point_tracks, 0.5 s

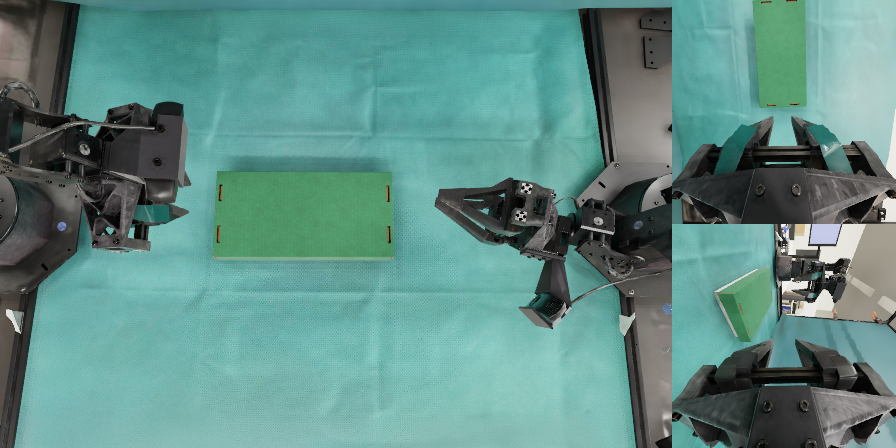R 135 -27 559, -96 -22 17, -13 -18 -98, 38. L -187 -35 549, 40 19 90, -1 98 -20, 30. Camera 684, 2 -20 -98
0: (547.7, 223.6, 0.538)
1: (443.6, 206.9, 0.587)
2: (448.5, 196.2, 0.530)
10: (92.8, 164.9, 0.442)
11: (178.8, 215.5, 0.544)
12: (182.1, 175.3, 0.554)

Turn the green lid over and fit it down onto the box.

done
